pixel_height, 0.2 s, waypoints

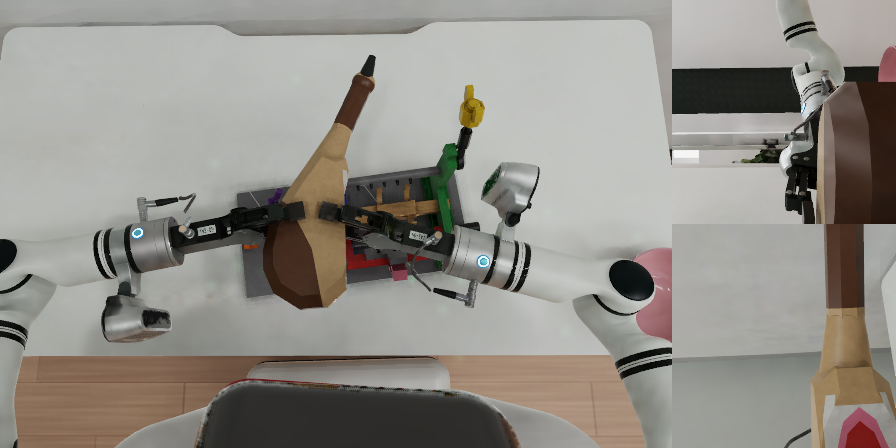R -13 584 135, -97 0 25, 0 100 0, 57. L -60 584 137, 98 0 20, 0 100 0, 50. Camera 861, -2 98 22, 100 2 0

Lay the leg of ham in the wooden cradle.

R331219278500499500501 L293218277500500500457
